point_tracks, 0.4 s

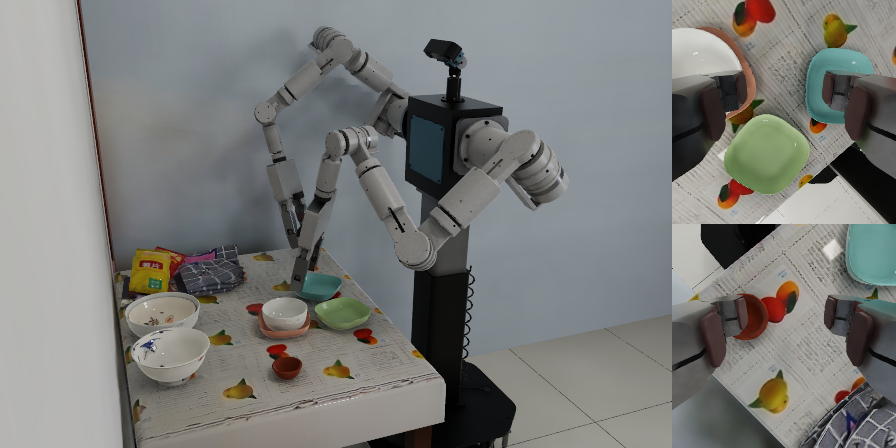R -114 58 2144, 27 96 13, -36 22 -91, 101. L -95 155 1820, -21 81 55, 34 -47 82, 101. Camera 881, 0 -94 -34
0: (293.3, 207.4, 2.129)
1: (309.8, 236.5, 2.199)
2: (295.5, 245.2, 2.089)
10: (311.2, 244.7, 1.754)
11: (311.0, 266.2, 1.870)
12: (295.3, 288.6, 1.771)

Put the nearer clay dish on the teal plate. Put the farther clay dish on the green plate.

0: (287.1, 203.3, 2.172)
1: (306.1, 228.3, 2.252)
2: (294.1, 240.4, 2.144)
10: (311.2, 244.6, 1.756)
11: (310.7, 265.9, 1.872)
12: (294.9, 288.3, 1.773)
